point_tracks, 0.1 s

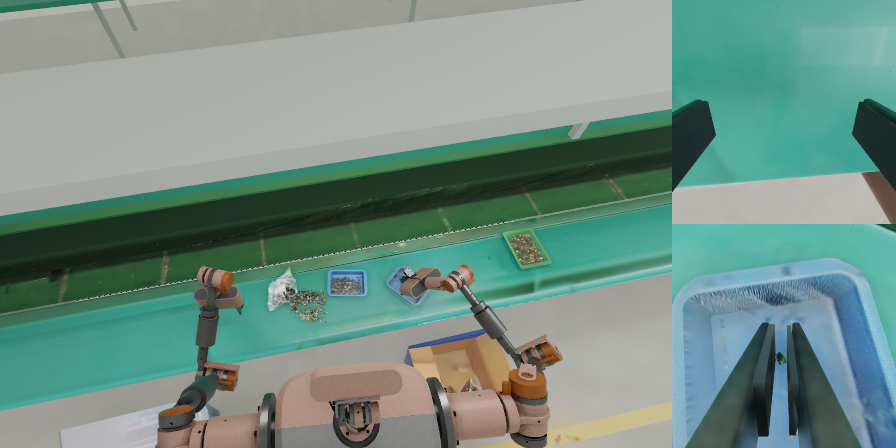R 271 225 1480, -35 9 93, 77 -54 34, 6. L -397 323 1359, 2 58 82, 100 -7 3, 78. Camera 1386, -2 -56 -83
0: (420.5, 281.9, 1.368)
1: (401.3, 282.0, 1.475)
2: (405.8, 278.2, 1.484)
10: (219.3, 298.1, 1.261)
11: (241.7, 310.5, 1.361)
12: (215.0, 312.6, 1.358)

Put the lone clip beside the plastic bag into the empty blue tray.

0: (420.3, 282.4, 1.369)
1: (399.6, 283.6, 1.473)
2: (407.4, 277.3, 1.488)
10: (219.3, 298.0, 1.261)
11: (241.7, 310.4, 1.360)
12: (215.0, 312.6, 1.358)
